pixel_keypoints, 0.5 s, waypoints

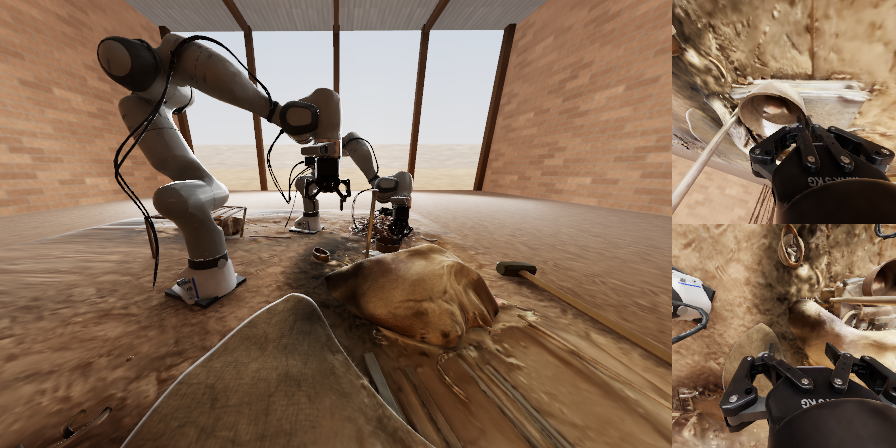R -27 -43 627, -1 96 27, 98 -5 19, 87. L 288 87 865, -14 97 -19, 96 18 23, 9. Camera 426, 0 -96 -27

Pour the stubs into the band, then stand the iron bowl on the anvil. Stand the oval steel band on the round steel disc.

R492425500474481498508480501 L564495504564533501560532505
